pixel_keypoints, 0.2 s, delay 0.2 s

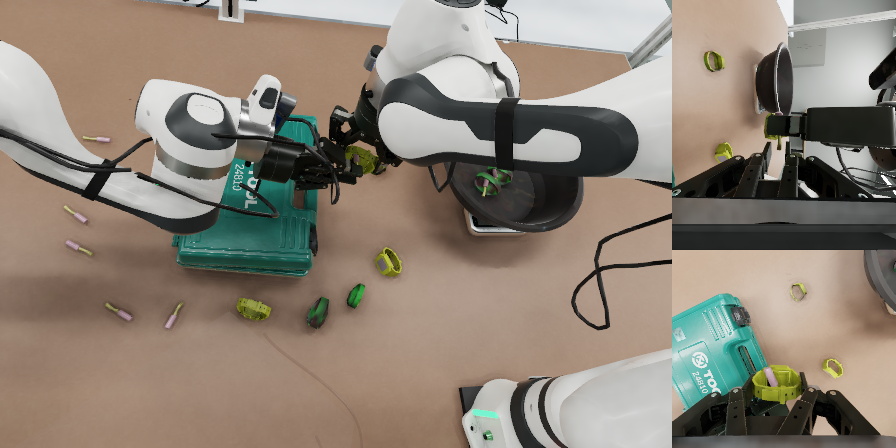R 42 -112 789, -19 42 88, 92 39 2, 61. L 29 -86 775, 92 15 37, 40 -40 -83, 23. Camera 851, 20 -42 -89

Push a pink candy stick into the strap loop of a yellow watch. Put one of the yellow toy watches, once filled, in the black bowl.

R545341502515398502536412501 L439415482512425480500445486
